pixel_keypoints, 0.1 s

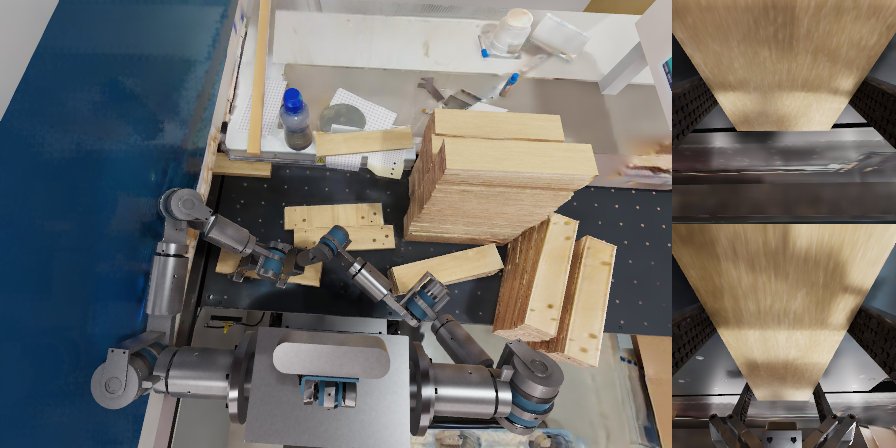R -225 163 1255, -53 23 82, -13 93 -35, 89. L -381 142 1260, -60 20 77, -13 93 -35, 89. Camera 1241, 1 -35 -94

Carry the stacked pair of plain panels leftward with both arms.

R453560499442543501436590498 L410551500394581498402534502
